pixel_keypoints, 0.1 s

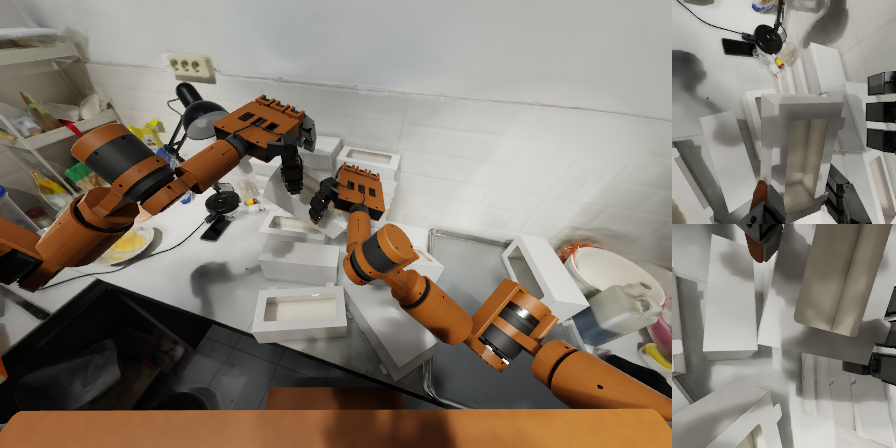R -25 -35 681, -48 67 57, -70 9 -71, 91, tips -125 -31 147, -206 -149 120, -176 -175 120, -145 -197 111. L -118 -125 584, -10 72 69, -41 -66 63, 121, tips -131 38 143, -217 178 106, -192 209 103, -161 233 93. Base. Head 0 45. Camera 708, 0 -72 -70

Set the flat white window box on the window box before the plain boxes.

R512436500503481496478484505t500500500i500500500m500500500r499500500 L462370495452409497465461516t500499500i500500501m500500500r500500500 B500500500
